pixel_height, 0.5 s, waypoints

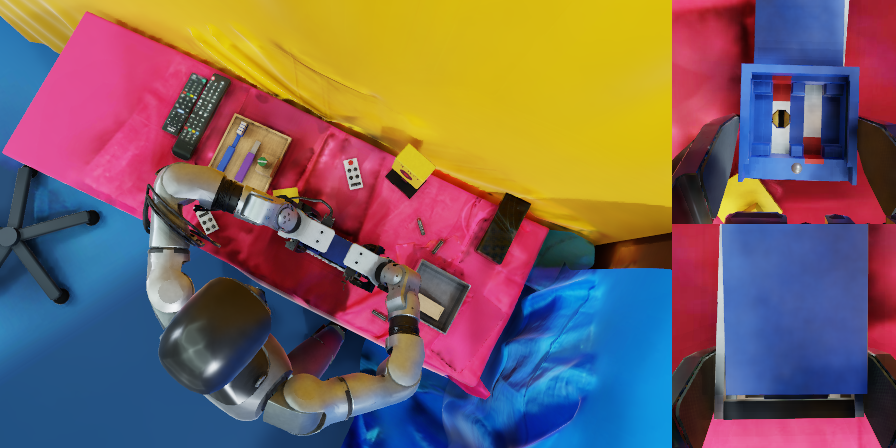R 47 1113 66, -52 81 27, 48 2 88, 66. L -54 1053 121, 35 92 -14, -46 4 -88, 64. Camera 1131, 0 99 14, 100 0 0

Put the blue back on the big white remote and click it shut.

R357262017500500500459 L311237072502501501459
